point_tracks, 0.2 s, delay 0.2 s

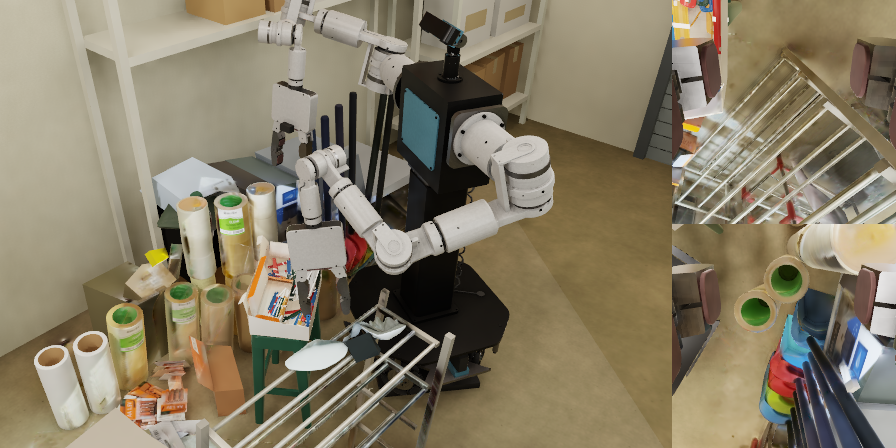R -153 -191 2119, -9 84 53, -79 -39 48, 101. L -28 253 1843, 11 89 45, 99 -8 -8, 102. Camera 1756, 0 -83 -56
0: (292.6, 135.0, 2.055)
1: (304.3, 173.9, 2.090)
2: (277.3, 161.4, 2.148)
10: (321.6, 275.7, 1.788)
11: (347.2, 308.9, 1.838)
12: (306.0, 311.8, 1.847)

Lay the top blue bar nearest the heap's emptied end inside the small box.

10: (321.4, 276.6, 1.782)
11: (346.8, 309.4, 1.834)
12: (306.0, 312.3, 1.843)
